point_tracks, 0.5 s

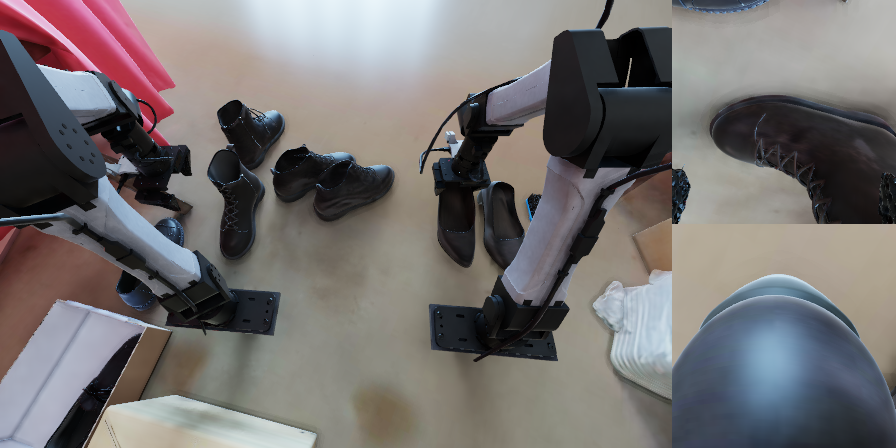R 297 -87 722, 5 46 89, 100 -2 -4, 75. L -356 -78 645, 4 44 90, 6 -90 44, 93. Camera 719, -4 -45 -89
0: (469.3, 159.3, 0.616)
1: (433.2, 190.7, 0.724)
2: (470.8, 189.7, 0.720)
10: (146.7, 155.3, 0.537)
11: (187.4, 169.6, 0.669)
12: (172.6, 211.6, 0.620)

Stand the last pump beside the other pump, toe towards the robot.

0: (462.7, 173.4, 0.670)
1: (437.1, 200.7, 0.777)
2: (457.6, 201.7, 0.773)
10: (122.8, 174.6, 0.520)
11: (152.5, 188.0, 0.650)
12: (159.9, 229.0, 0.604)
